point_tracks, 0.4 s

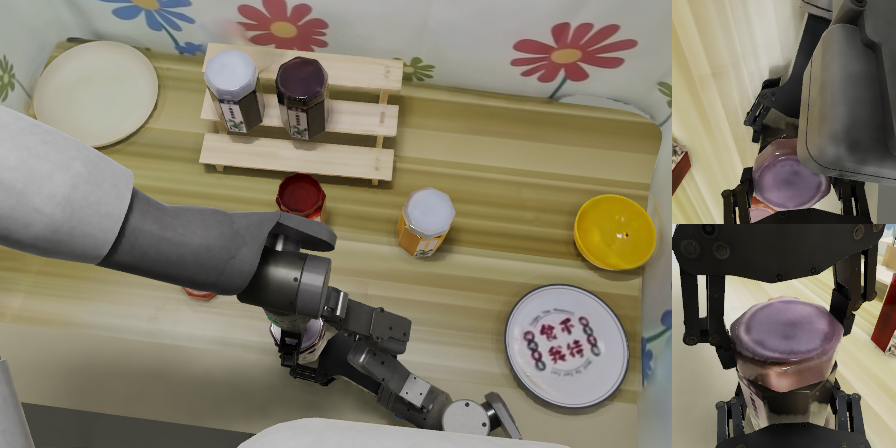R -48 160 842, -84 -39 39, 51 -81 29, 71. L -48 137 780, 0 34 94, -23 92 -33, 71. Camera 892, 0 -34 -94
0: (374.4, 376.7, 0.795)
1: (285.3, 363.7, 0.829)
2: (318.6, 309.0, 0.855)
10: (293.4, 308.1, 0.668)
11: (291.3, 361.0, 0.765)
12: (308.2, 294.3, 0.795)

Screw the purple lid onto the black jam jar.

0: (374.4, 376.7, 0.795)
1: (287.7, 359.8, 0.831)
2: (316.3, 312.8, 0.854)
10: (293.6, 308.5, 0.669)
11: (283.8, 352.1, 0.771)
12: (315.8, 302.2, 0.793)
